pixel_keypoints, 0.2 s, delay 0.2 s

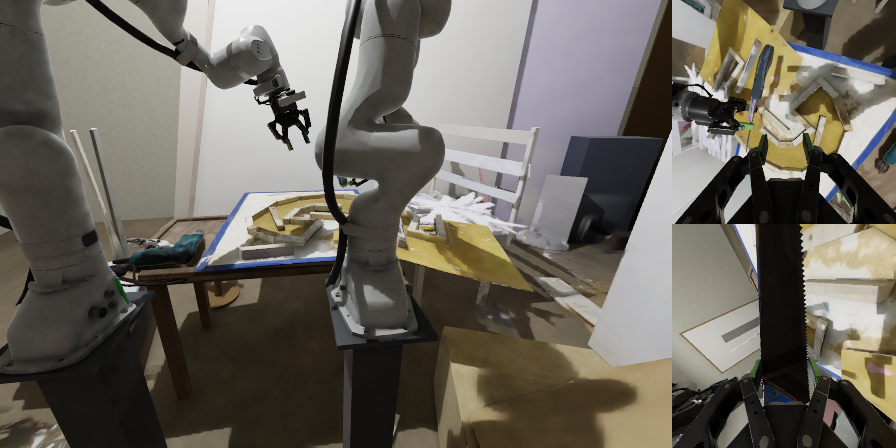R 6 -174 1080, -85 53 2, 53 85 2, 73. L -122 -264 960, 36 87 34, -82 47 -33, 58. Camera 414, 0 -93 -36

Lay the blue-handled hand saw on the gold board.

R530411507499427506506444505 L476340544482397555500384524
